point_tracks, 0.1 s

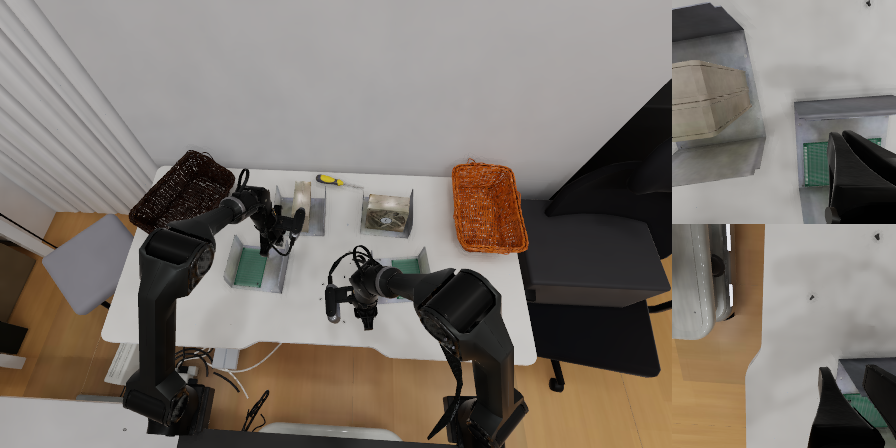R 69 212 918, 2 47 88, -8 -88 47, 29. L -157 50 993, 13 47 87, -19 87 -45, 4. Camera 1021, 0 -46 -89
0: (365.7, 292.7, 0.812)
1: (364.1, 316.1, 0.907)
2: (361.9, 297.3, 0.930)
10: (266.6, 221.2, 0.889)
11: (278.4, 245.9, 0.988)
12: (280.6, 238.2, 0.998)

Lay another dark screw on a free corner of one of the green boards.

0: (354.6, 300.9, 0.837)
1: (353.6, 322.5, 0.933)
2: (351.8, 303.5, 0.955)
10: (252.5, 222.6, 0.910)
11: (267.7, 245.8, 1.009)
12: (269.2, 239.4, 1.018)
